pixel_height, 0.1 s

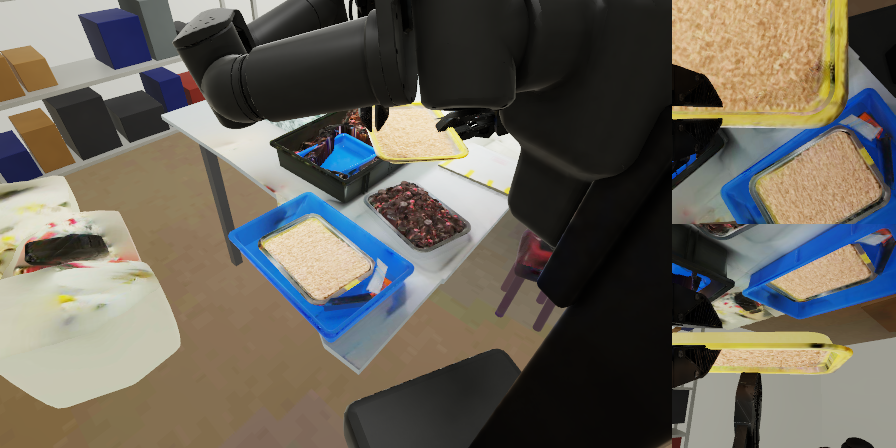R 234 395 745, -96 27 -10, -27 -96 -3, 15. L 80 373 726, 7 100 1, -99 7 -12, 12. Camera 657, 0 67 74, 100 0 0

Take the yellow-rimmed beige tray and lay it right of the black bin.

R443129264500499501485 L374124283500501500513
